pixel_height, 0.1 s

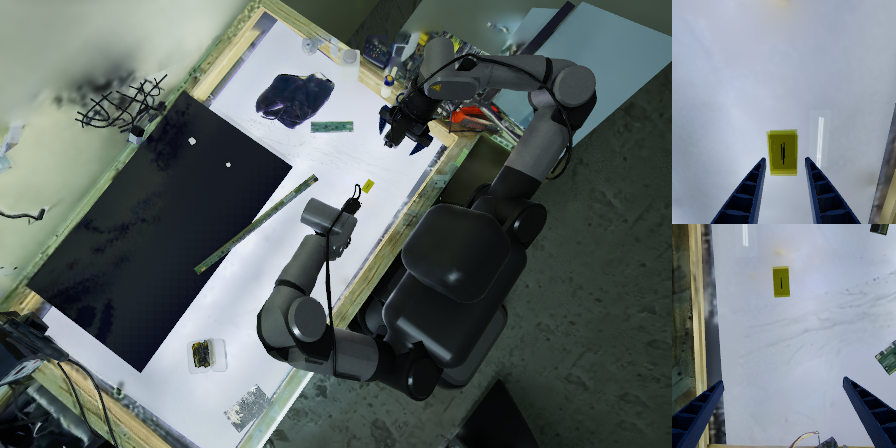R 178 983 371, -17 95 -24, -81 0 59, 101. L -12 1084 105, 1 100 0, 80 -1 -59, 33. Camera 1114, 0 99 13, 100 0 0

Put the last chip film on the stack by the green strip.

R397142130500500500501 L331236039501500500499
